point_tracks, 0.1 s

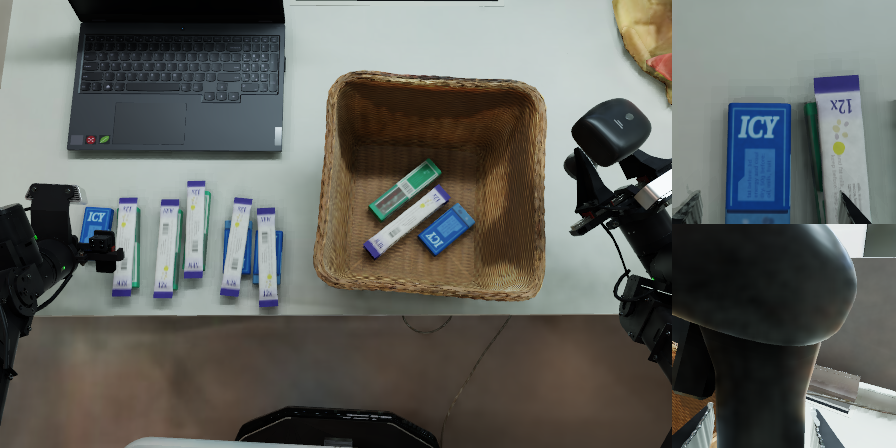R 333 -99 732, -52 -85 2, 85 -51 12, 46. L -380 20 869, 3 -28 96, 100 6 -2, 67. Camera 914, 0 -23 -97
0: (646.7, 227.1, 0.729)
1: (576.0, 159.8, 0.728)
2: (617.3, 134.0, 0.736)
10: (45.0, 265.0, 0.754)
11: (114.3, 238.7, 0.869)
12: (57.8, 235.5, 0.870)

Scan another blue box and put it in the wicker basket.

0: (646.7, 227.0, 0.729)
1: (590.2, 150.8, 0.731)
2: (603.2, 142.7, 0.733)
10: (45.5, 261.8, 0.762)
11: (110.5, 235.9, 0.877)
12: (61.6, 233.0, 0.878)
